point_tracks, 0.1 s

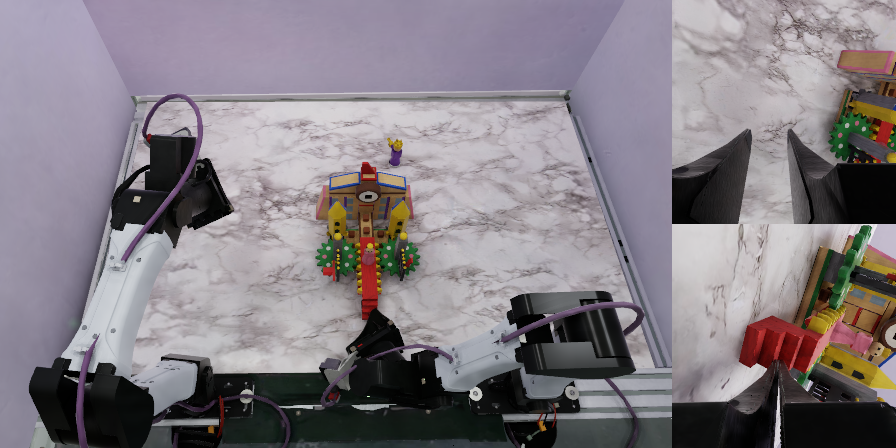R 73 182 945, -42 -40 81, -30 -78 -55, 0. L -209 -30 871, 7 -19 98, 91 -39 -14, 25. Camera 944, 0 -50 -87
0: (405.8, 354.1, 0.848)
1: (374.3, 319.5, 0.951)
2: (371.7, 312.6, 0.940)
10: (197.9, 219.3, 0.753)
11: (232.3, 202.4, 0.868)
12: (210.4, 212.1, 0.874)

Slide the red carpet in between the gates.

0: (402.8, 350.0, 0.852)
1: (369.9, 316.8, 0.953)
2: (367.5, 309.9, 0.942)
10: (197.9, 219.3, 0.753)
11: (232.3, 202.3, 0.868)
12: (210.0, 212.2, 0.874)
